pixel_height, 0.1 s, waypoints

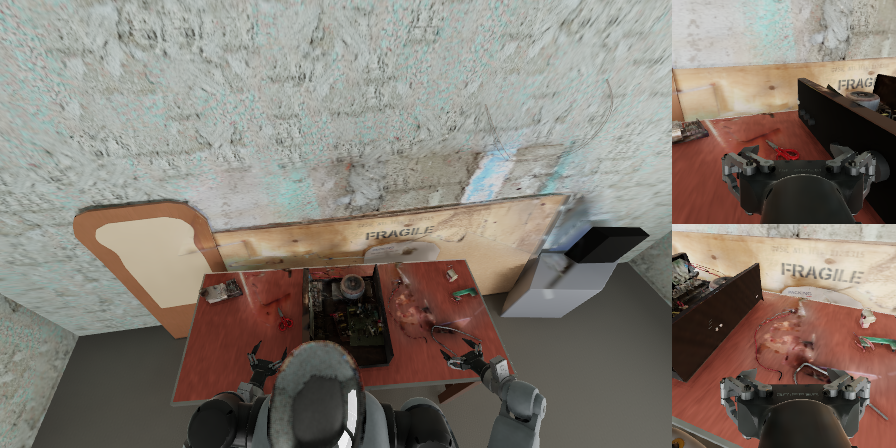R 448 1098 365, -30 61 73, 92 -2 39, 100. L -218 1120 371, 20 31 93, 98 -1 -20, 102. Camera 1244, 1 75 66, 100 -1 0

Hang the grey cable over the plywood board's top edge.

R451342143494493493492
